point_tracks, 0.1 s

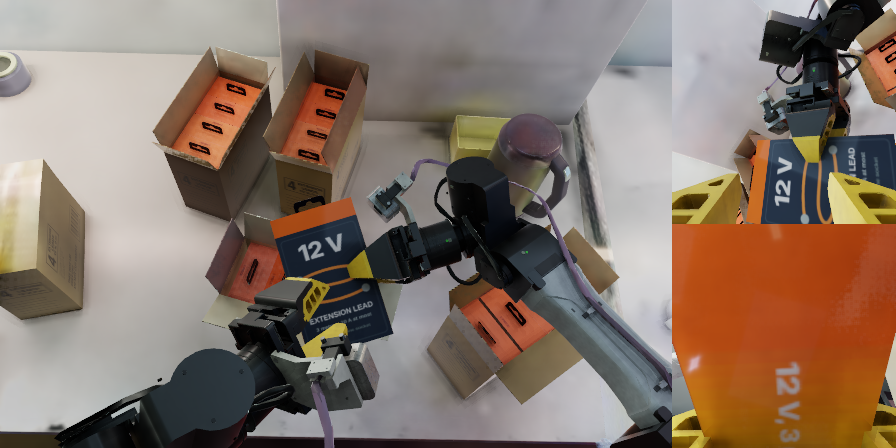R 27 61 707, -95 30 0, 6 17 98, 45. L -10 88 540, 60 -49 63, 36 87 34, 45. Camera 1022, 3 -48 -87
0: (444.6, 243.2, 0.706)
1: (356.2, 269.1, 0.675)
2: (357.2, 273.2, 0.739)
10: (240.1, 395.5, 0.465)
11: (338.0, 338.4, 0.551)
12: (314.3, 285.1, 0.529)

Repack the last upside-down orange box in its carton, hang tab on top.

0: (447.6, 243.3, 0.699)
1: (361.5, 278.1, 0.667)
2: (356.4, 266.4, 0.727)
10: (245.5, 391.3, 0.474)
11: (339.1, 347.9, 0.564)
12: (323.6, 299.8, 0.552)
